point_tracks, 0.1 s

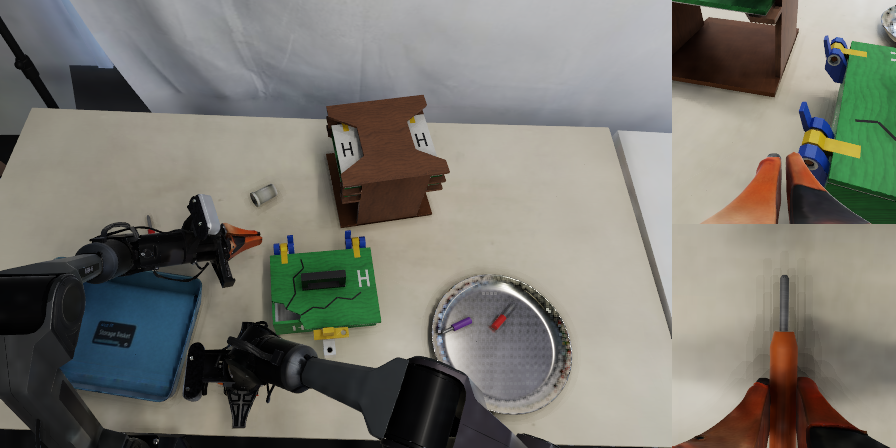R -172 274 814, -28 45 85, 0 -88 47, 13. L -151 26 851, 83 -10 54, 38 82 -44, 0. Camera 878, 2 -46 -89
0: (246.0, 367.4, 0.712)
1: (237.1, 390.3, 0.806)
2: (238.9, 370.5, 0.822)
10: (187.3, 246.6, 0.786)
11: (255.0, 243.0, 0.846)
12: (251.7, 233.9, 0.855)

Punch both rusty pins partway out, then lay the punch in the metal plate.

0: (240.9, 363.8, 0.684)
1: (231.6, 383.5, 0.781)
2: (232.9, 371.2, 0.790)
10: (187.2, 246.6, 0.786)
11: (255.0, 243.0, 0.846)
12: (251.7, 233.9, 0.855)
